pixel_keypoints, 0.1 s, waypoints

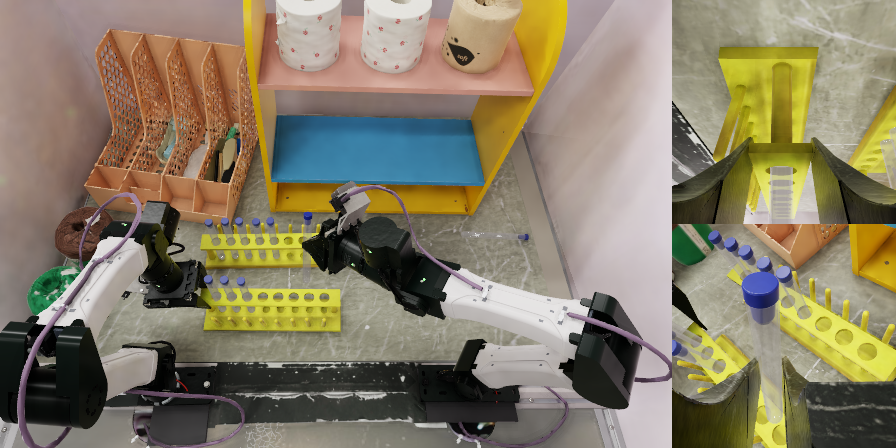R -48 33 826, -75 -40 53, 67 -39 64, 13. L -271 149 909, 9 52 85, 0 -85 52, 37. Camera 942, 4 -52 -85

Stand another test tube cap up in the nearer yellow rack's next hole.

R492586467429540428435528417 L346572499370596494367621505
